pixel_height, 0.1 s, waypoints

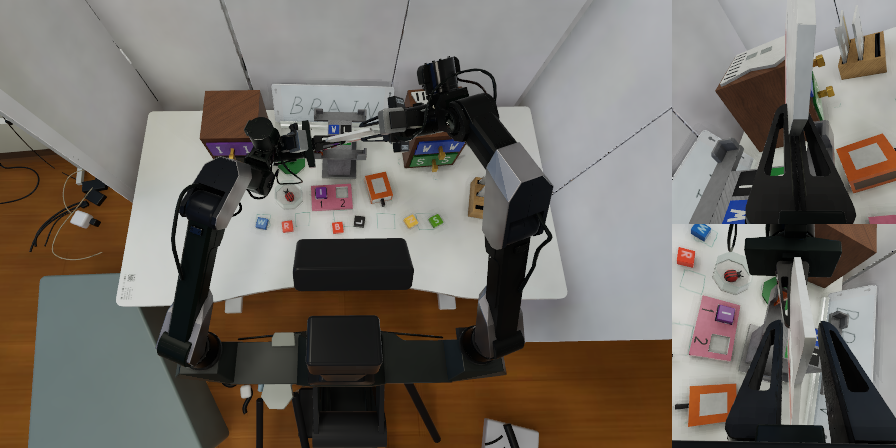R 63 676 430, -85 52 12, -13 -43 89, 26. L 5 765 463, 99 -5 13, 14 41 -90, 6. Camera 983, 0 95 32, 100 0 0

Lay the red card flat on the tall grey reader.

R367132303498501499502 L339140225501502500494
